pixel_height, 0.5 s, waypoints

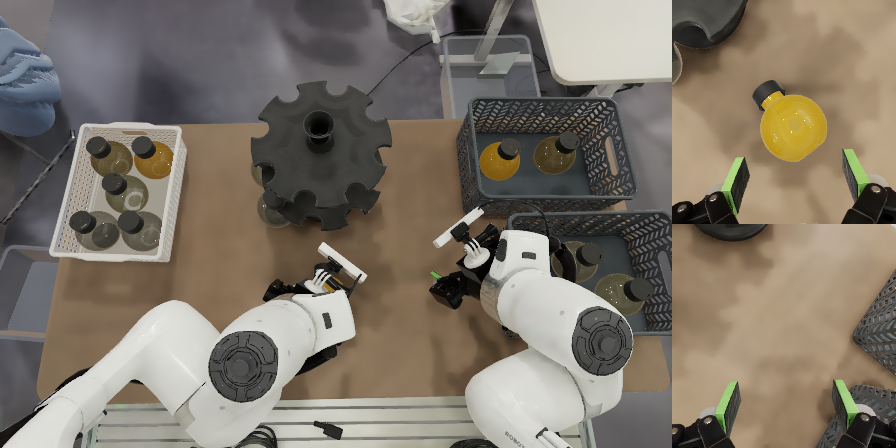R 213 754 184, -19 87 46, 78 -15 61, 85. L -33 762 110, 18 93 31, 86 1 -51, 84. Camera 862, 0 95 32, 100 0 0

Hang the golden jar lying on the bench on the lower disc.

L325296032500500500501
